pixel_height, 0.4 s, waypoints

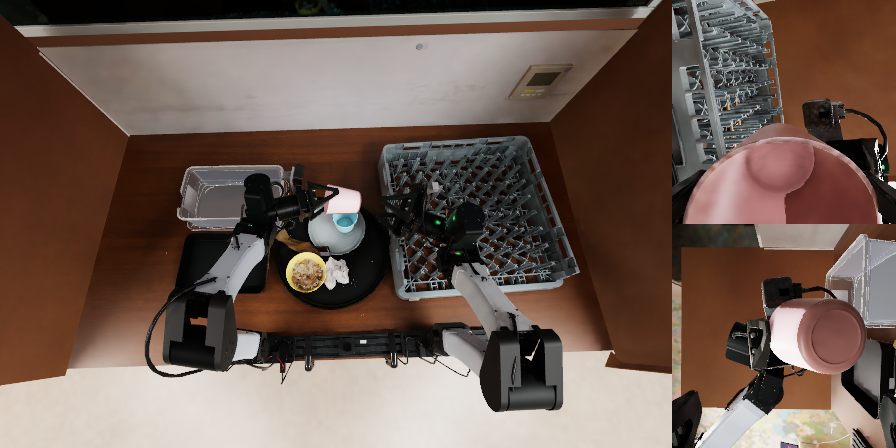R 108 638 282, -93 2 38, 2 100 0, 93. L -18 656 324, 94 13 30, 17 -98 -11, 75. Camera 895, -1 93 36, 100 1 0

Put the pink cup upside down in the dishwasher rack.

R377209256497502503501 L332199250488491485460
